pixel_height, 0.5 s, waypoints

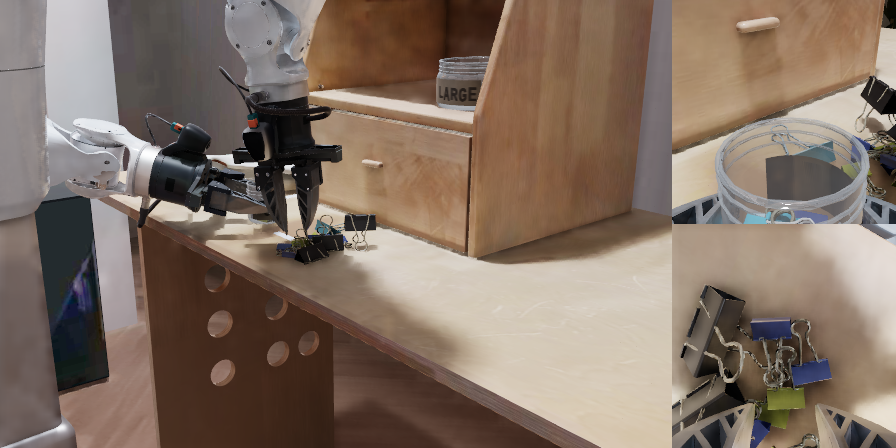R -56 296 949, 11 99 -5, -91 12 39, 27. L -103 288 1035, 96 26 -9, -9 0 -100, 50. Camera 323, 0 29 96, 100 1 0

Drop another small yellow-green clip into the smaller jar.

R297238014500500500499 L265205035500500500459
